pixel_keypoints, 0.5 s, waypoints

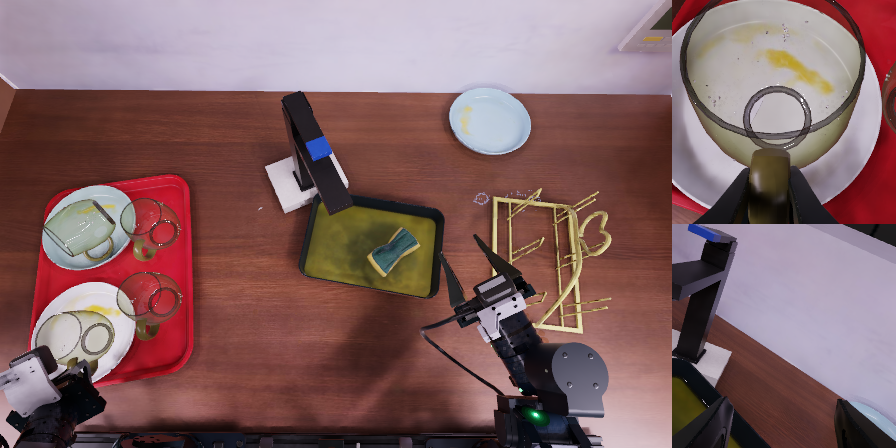R 178 39 505, -42 -85 30, 83 -50 -25, 47. L -422 239 584, -30 -34 89, 89 -44 13, 17. Camera 707, 0 -36 -93

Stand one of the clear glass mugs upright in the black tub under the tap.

R672623488595535485630494463 L168815357214698374199706375
